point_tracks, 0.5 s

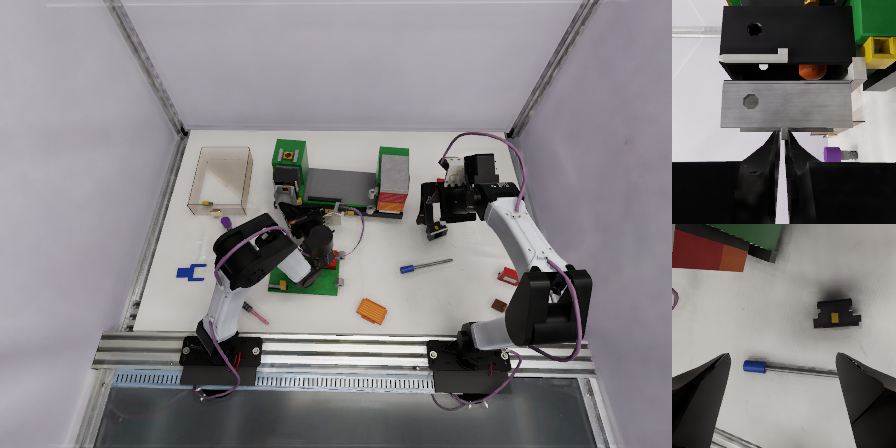R 259 -18 952, -32 0 95, 94 -9 32, 89. L -136 -48 991, -42 -79 45, 2 48 88, 5. Camera 956, -1 -50 -87
0: (465.4, 216.3, 0.838)
1: (417.0, 219.0, 0.935)
2: (452.9, 215.5, 0.969)
10: (302.4, 242.2, 0.937)
11: (286.4, 208.5, 1.002)
12: (285.1, 203.7, 0.980)

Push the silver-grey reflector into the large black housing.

0: (465.5, 216.4, 0.838)
1: (417.0, 218.9, 0.935)
2: (453.0, 215.4, 0.969)
10: (304.4, 239.6, 0.941)
11: (286.7, 206.5, 1.002)
12: (285.8, 202.5, 0.985)
